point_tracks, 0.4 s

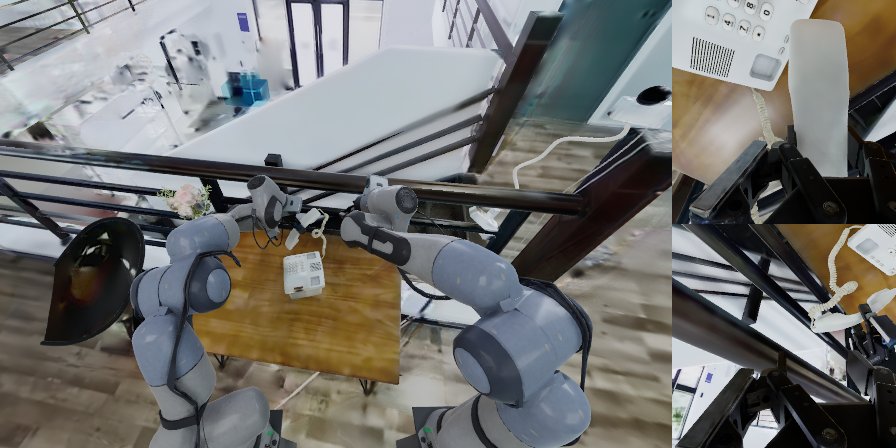R 48 -58 1036, -38 1 93, -73 61 -30, 58. L -152 18 1228, 32 46 83, -59 -60 55, 46. Camera 1126, -2 -63 -77
0: (364.9, 205.9, 0.925)
1: (357.0, 201.7, 1.048)
2: (341.4, 214.5, 1.024)
10: (287.5, 214.6, 1.129)
11: (296.4, 223.6, 1.246)
12: (304.4, 232.9, 1.210)

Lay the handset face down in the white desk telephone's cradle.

0: (365.4, 205.6, 0.920)
1: (357.2, 201.1, 1.043)
2: (341.7, 214.1, 1.020)
10: (298.0, 206.2, 1.114)
11: (298.3, 226.0, 1.206)
12: (302.9, 228.5, 1.196)
